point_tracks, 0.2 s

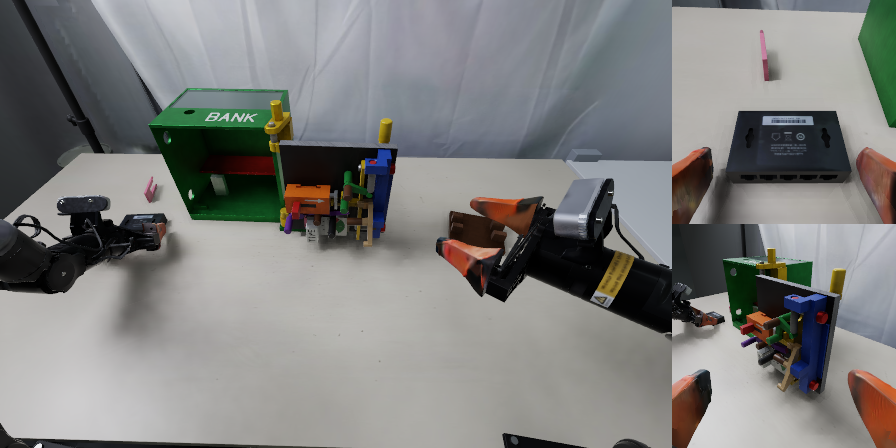R 168 1 385, -70 -36 61, 70 -48 52, 99. L -426 12 640, -5 -25 97, 100 -3 4, 99. Camera 481, 0 -72 -70
0: (581.9, 267.9, 0.312)
1: (444.3, 249.7, 0.354)
2: (489.1, 204.1, 0.416)
10: (92.7, 248.3, 0.524)
11: (163.1, 228.8, 0.643)
12: (104.9, 230.6, 0.638)

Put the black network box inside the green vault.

0: (572.8, 272.8, 0.319)
1: (438.2, 261.3, 0.365)
2: (481.9, 214.3, 0.428)
10: (97.2, 246.3, 0.533)
11: (165.7, 227.3, 0.651)
12: (108.5, 229.2, 0.647)
